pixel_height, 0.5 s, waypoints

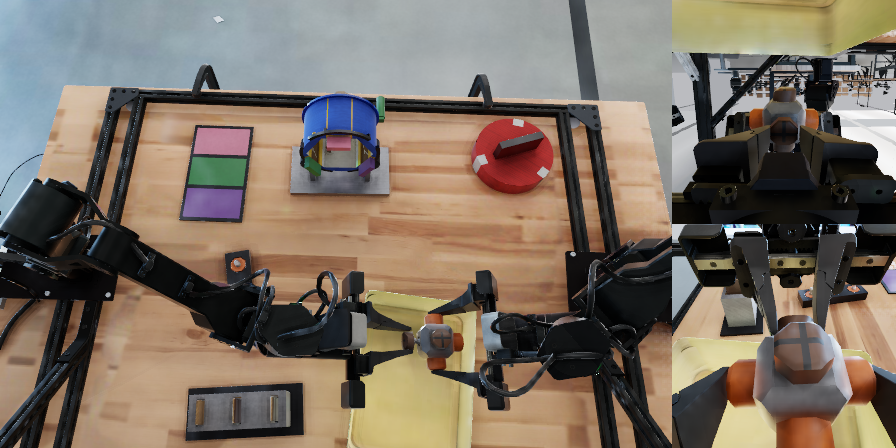R 136 706 100, -90 43 2, 2 0 100, 76. L 87 704 100, 97 23 -1, 1 0 100, 24. Camera 863, -1 93 37, 100 1 0

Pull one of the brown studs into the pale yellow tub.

R449343149500500496459 L403342155501500513476
